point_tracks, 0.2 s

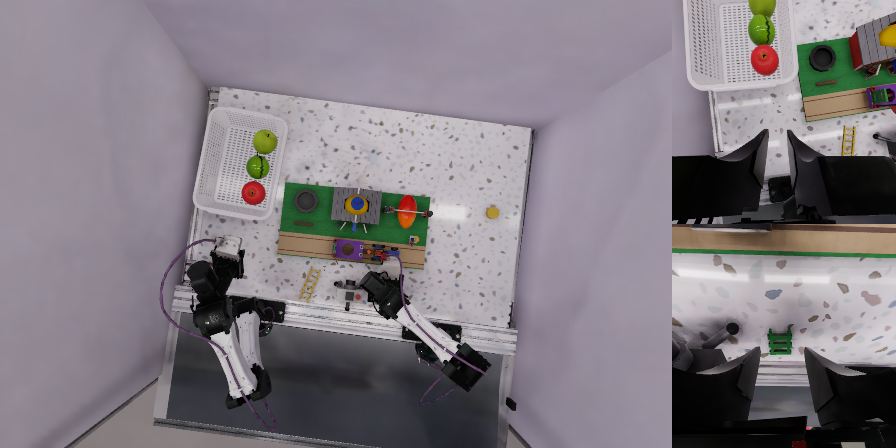R 157 233 1378, 2 -11 99, 100 8 -1, 56. L -284 77 1191, 19 -71 68, 97 25 -1, 26. Camera 1429, -1 -4 -100
0: (386.5, 304.6, 1.259)
1: (371.6, 292.6, 1.379)
2: (394.3, 294.4, 1.378)
10: (222.2, 284.1, 1.109)
11: (245.4, 252.5, 1.190)
12: (230.2, 248.6, 1.191)

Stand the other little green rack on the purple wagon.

0: (385.9, 303.7, 1.270)
1: (370.6, 292.1, 1.389)
2: (393.0, 293.7, 1.389)
10: (222.2, 284.2, 1.109)
11: (245.4, 252.6, 1.191)
12: (230.2, 248.7, 1.191)
